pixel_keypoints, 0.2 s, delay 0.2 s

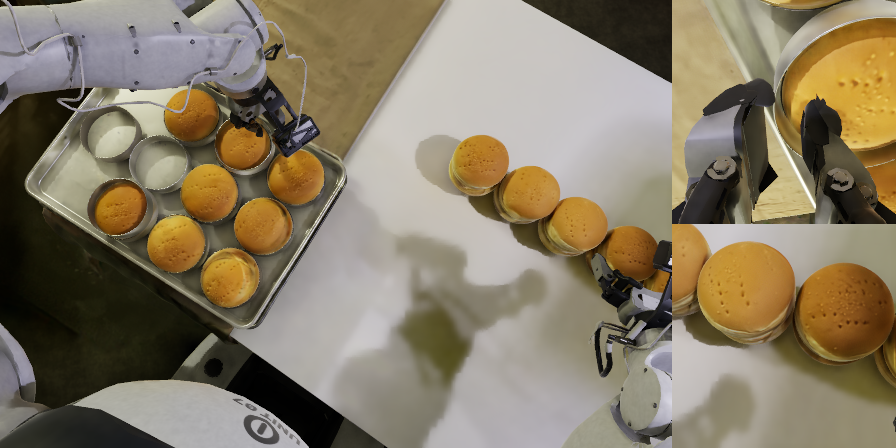R 462 66 734, 26 -63 73, 95 29 -8, 120. L -128 -176 846, 8 27 96, -78 62 -12, 14. Camera 904, 0 -21 -98

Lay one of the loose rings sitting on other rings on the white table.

L419293500425354501439344499
